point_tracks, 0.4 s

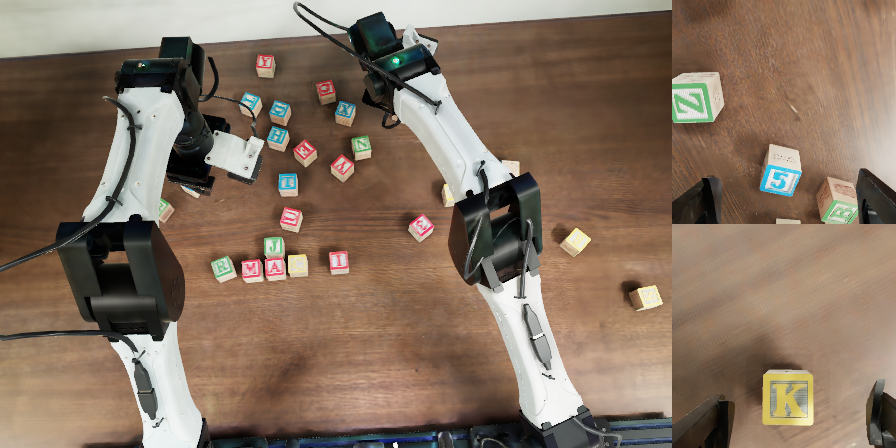R 122 -219 962, 23 -13 96, 91 37 -17, 67. L -202 -83 889, 4 34 94, -20 92 -33, 65. Camera 902, -4 -34 -94
0: (397.8, 90.4, 0.846)
1: (383.0, 89.5, 0.969)
2: (430.3, 105.9, 0.954)
10: (187.8, 135.1, 0.777)
11: (202.0, 196.0, 0.875)
12: (216.9, 148.6, 0.903)

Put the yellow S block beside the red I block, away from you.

0: (394.6, 99.3, 0.883)
1: (381.2, 97.8, 1.007)
2: (427.1, 113.8, 0.991)
10: (187.9, 135.1, 0.776)
11: (202.1, 196.1, 0.875)
12: (217.0, 148.5, 0.903)
